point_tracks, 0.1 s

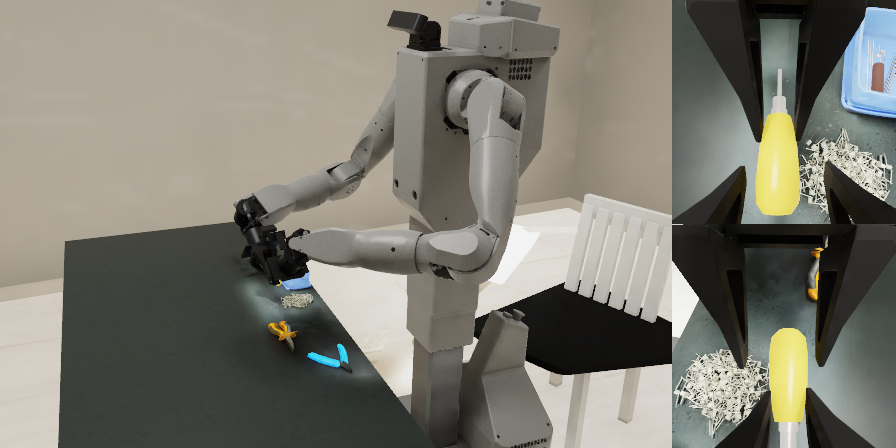R -182 141 1933, 39 81 -43, -86 17 -48, 21. L -159 149 1903, -36 45 82, 86 -18 48, 48. Camera 881, 0 -94 -34
0: (256.2, 239.0, 1.985)
1: (277.6, 272.8, 1.943)
2: (264.2, 275.7, 1.924)
10: (291.6, 260.4, 1.805)
11: (289.3, 275.6, 1.919)
12: (267.2, 281.0, 1.887)

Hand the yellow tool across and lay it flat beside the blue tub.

0: (255.9, 236.0, 2.009)
1: (273.1, 270.2, 1.961)
2: (266.6, 271.5, 1.952)
10: (293.5, 257.6, 1.795)
11: (291.1, 273.4, 1.909)
12: (268.4, 278.8, 1.875)
